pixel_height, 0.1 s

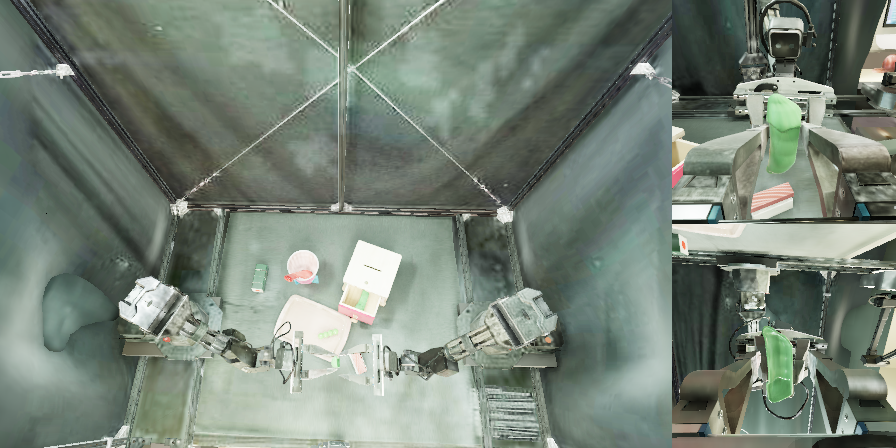R 16 1070 106, -100 9 1, -1 5 -100, 45. L -10 1039 109, 100 1 -2, -2 1 -100, 25. Camera 1237, 0 90 44, 100 0 0

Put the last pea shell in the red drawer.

R341364172500501501501 L333362198500500500488
